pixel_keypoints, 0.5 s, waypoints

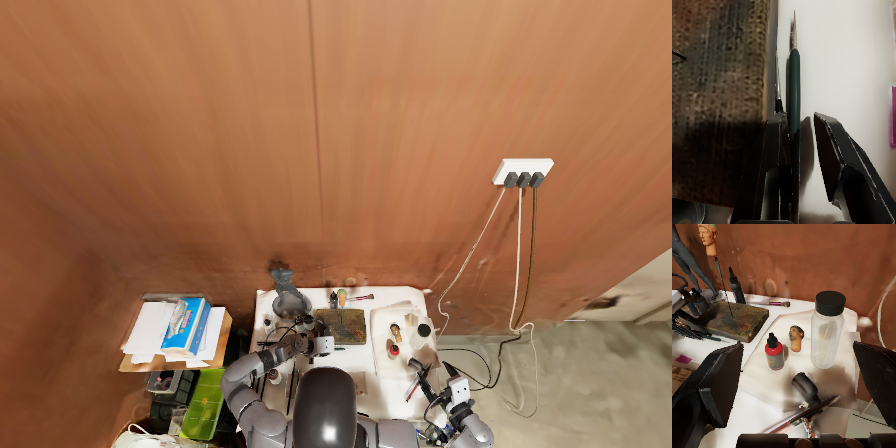R 275 415 831, -36 -52 77, 93 -24 28, 80. L -27 441 1027, 62 39 68, 3 86 -51, 18. Camera 1087, 0 -65 -76

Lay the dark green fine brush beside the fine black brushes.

R626782500581728500611708500 L469685503492700502492678506
